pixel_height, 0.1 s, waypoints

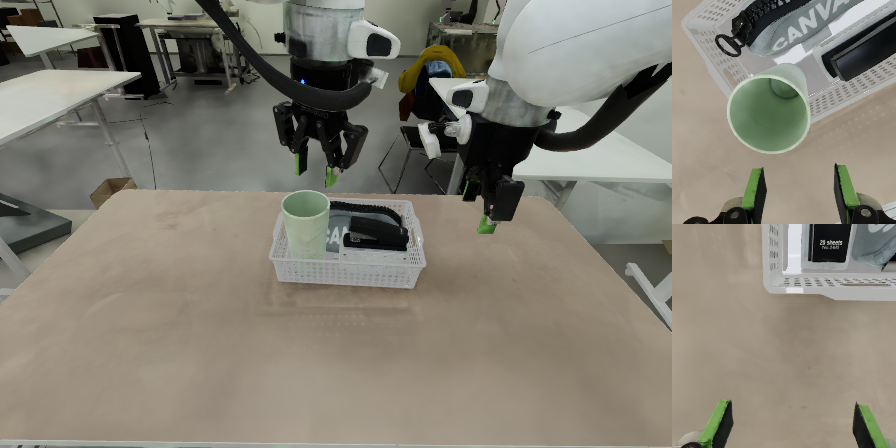R 238 313 416, 0 100 0, 6 0 100, 82. L -27 244 426, -6 100 5, 85 8 -52, 48. Camera 485, 1 63 78, 100 -2 0

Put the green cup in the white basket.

R475216172500501499501 L311163265499500500534
